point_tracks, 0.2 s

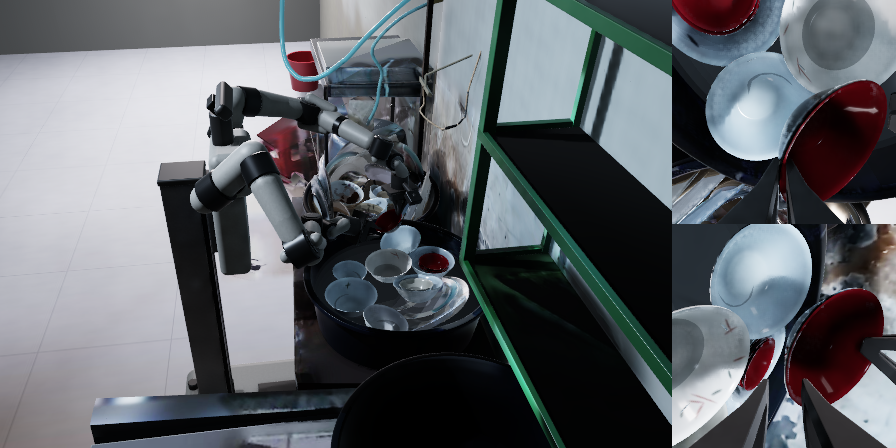R 130 25 1919, 78 18 60, 30 -95 -11, 21. L 202 -41 1946, 2 87 49, -92 21 -34, 4. Camera 1352, 0 -83 -56
0: (347.7, 225.0, 1.847)
1: (374.9, 237.8, 1.921)
2: (378.8, 225.6, 1.917)
10: (399.9, 177.6, 1.887)
11: (395.4, 212.1, 1.942)
12: (402.1, 210.5, 1.950)

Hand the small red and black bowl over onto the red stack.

0: (349.3, 225.0, 1.851)
1: (375.9, 238.0, 1.926)
2: (380.0, 225.5, 1.922)
10: (399.9, 177.6, 1.886)
11: (396.0, 212.0, 1.942)
12: (401.5, 210.7, 1.949)
